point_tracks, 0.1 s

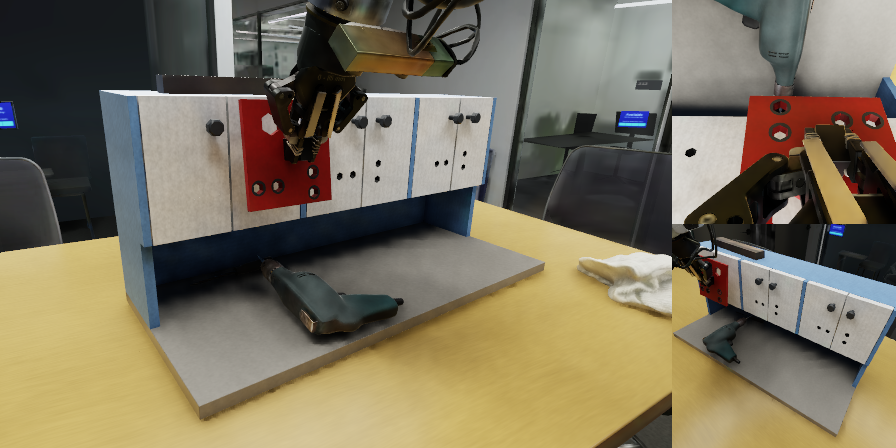R -43 -92 548, -31 75 58, -78 15 -61, 21. Camera 360, 3 -95 -31
0: (330.5, 57.6, 0.479)
1: (314.8, 149.9, 0.561)
2: (287.6, 151.5, 0.536)

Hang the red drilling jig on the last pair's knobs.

0: (304.0, 56.7, 0.461)
1: (285.7, 152.5, 0.538)
2: (271.4, 153.6, 0.526)
